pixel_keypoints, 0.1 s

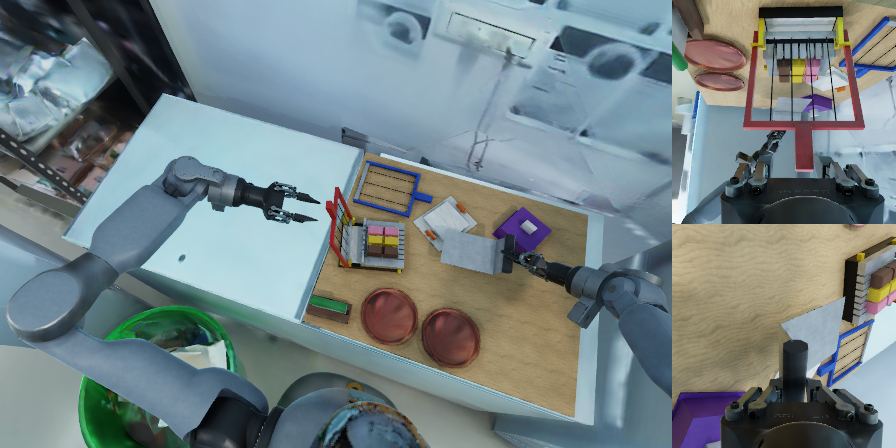R 455 81 981, -47 -25 85, -72 -45 -53, 24. L -51 -32 892, 95 22 23, 12 -91 41, 45. Camera 1068, 0 -42 -91

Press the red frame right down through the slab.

R713569500672547494668543506 L428457515480452507476491504
